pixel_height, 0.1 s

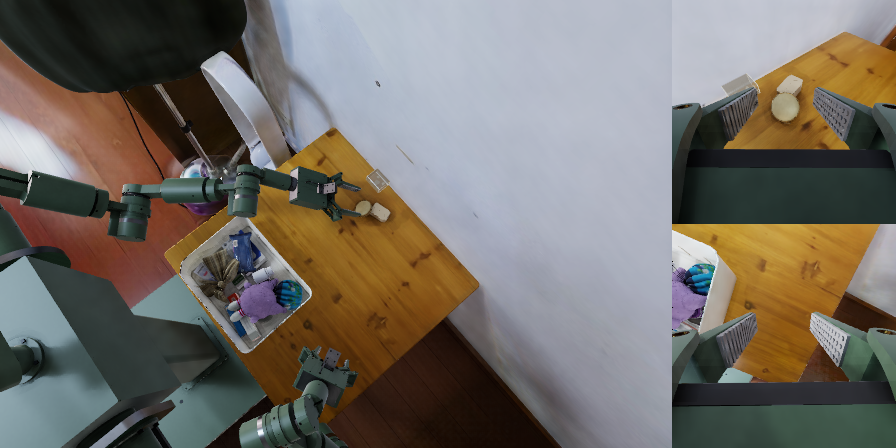R -7 1068 -26, 11 97 23, 90 0 -43, 65. L 63 1161 400, 79 61 -1, -1 0 -100, 68. Camera 1239, 0 96 28, 100 0 0

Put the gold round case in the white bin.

R332358172500500500501 L358203068500500500502
